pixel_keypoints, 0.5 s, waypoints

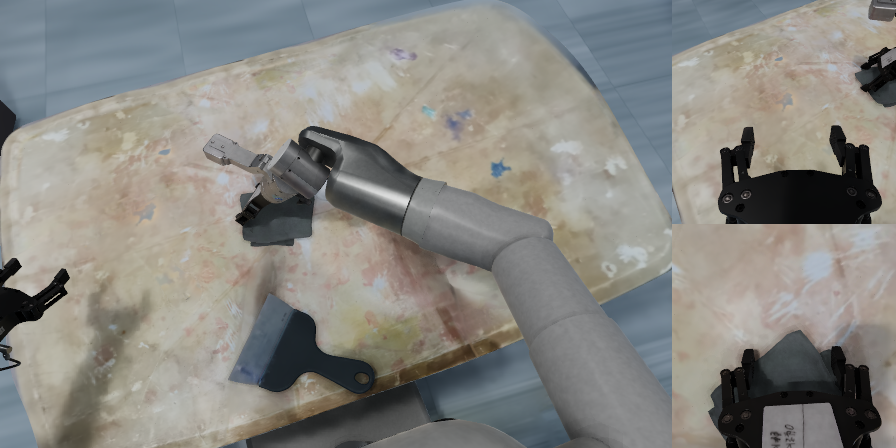R -170 -45 901, -47 14 87, 45 -81 37, 69. L -429 72 637, 19 -65 73, 98 19 -9, 69. Camera 820, 0 -41 -91

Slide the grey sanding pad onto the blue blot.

R474451489446511488460450493 L140682500232585500172566500
